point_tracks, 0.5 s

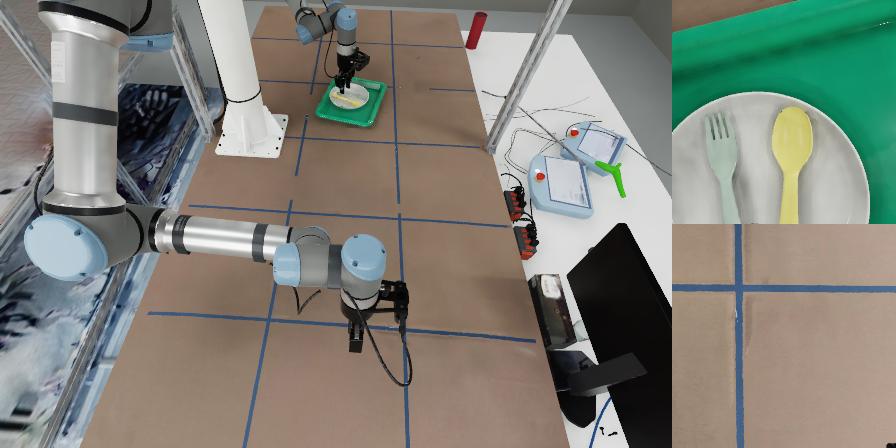R 45 247 817, -1 64 77, -6 77 -63, 87. L 41 -611 1551, 0 56 83, -56 69 -47, 47. Camera 1001, 0 -57 -82
0: (358.0, 305.0, 0.724)
1: (355.5, 307.1, 0.851)
2: (354.2, 350.5, 0.783)
10: (345.7, 63.5, 1.451)
11: (341.0, 92.5, 1.535)
12: (349.1, 85.0, 1.566)

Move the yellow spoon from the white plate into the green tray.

10: (346.9, 68.6, 1.471)
11: (342.4, 96.6, 1.555)
12: (349.9, 89.8, 1.584)
